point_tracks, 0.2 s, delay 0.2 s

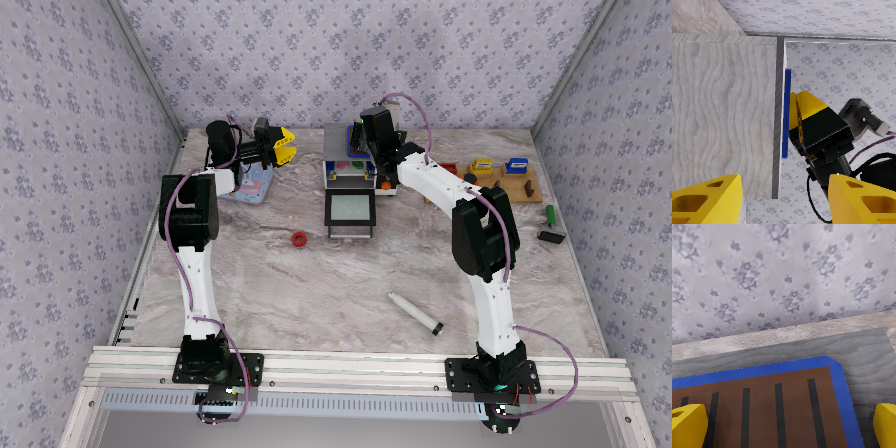R 107 -238 994, 2 -49 87, 99 15 7, 79. L -119 -211 1000, 96 -24 14, -2 -57 -82, 40. Camera 906, -2 -53 -85
0: (380.8, 147.4, 0.889)
1: (358.4, 129.8, 0.990)
2: (395.4, 136.2, 0.997)
10: (245.8, 153.6, 0.983)
11: (289.6, 135.3, 0.975)
12: (292.3, 152.1, 1.024)

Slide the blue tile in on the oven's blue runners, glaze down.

0: (373.5, 148.4, 0.891)
1: (351.8, 131.6, 0.994)
2: (389.1, 137.7, 0.999)
10: (245.8, 153.7, 0.983)
11: (289.6, 135.3, 0.975)
12: (292.4, 152.3, 1.025)
